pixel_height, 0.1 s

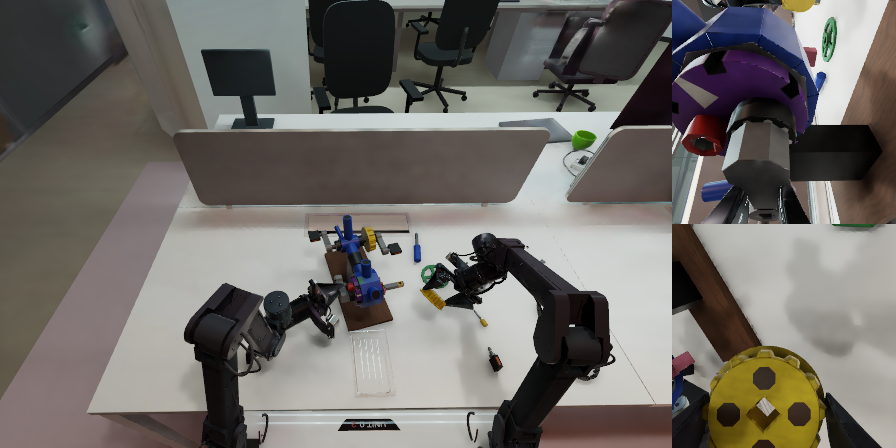R 275 791 454, -62 78 3, 74 60 -29, 72. L 15 766 465, 84 5 53, -2 100 -5, 17. Camera 890, 0 74 67, 100 0 0

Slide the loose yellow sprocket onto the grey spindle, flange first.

R434291110488510518459 L343287127502502499483
